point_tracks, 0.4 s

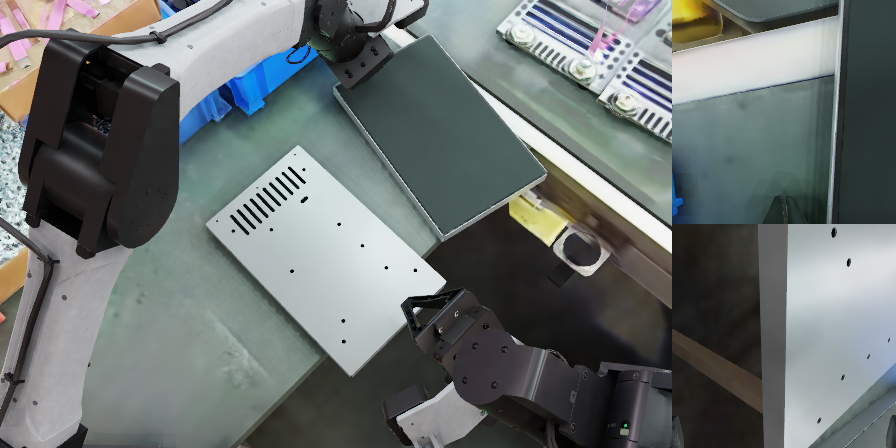R 97 111 656, -47 -22 86, -52 -72 -46, 78. L 36 -211 822, 33 0 94, 57 80 -20, 0. Camera 697, -6 -38 -92
0: (515.9, 385.9, 0.553)
1: (453.5, 364.7, 0.679)
2: (409.1, 302.2, 0.633)
10: (333.1, 29.9, 0.709)
11: (369.5, 62.4, 0.820)
12: (360.3, 50.6, 0.824)

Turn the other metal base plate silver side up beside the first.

0: (516.1, 385.5, 0.553)
1: (453.6, 364.3, 0.679)
2: (409.3, 302.1, 0.633)
10: (350.1, 54.9, 0.710)
11: (382.5, 83.1, 0.822)
12: (373.2, 71.1, 0.825)
